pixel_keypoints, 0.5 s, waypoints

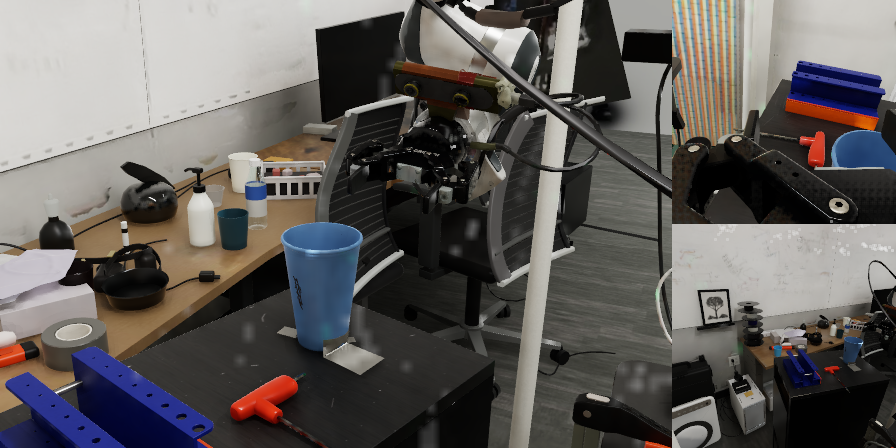R 54 -30 783, -48 45 -75, -88 -24 41, 88. Camera 674, 0 -94 -34

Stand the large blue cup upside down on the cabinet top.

R605474555577529561510493589
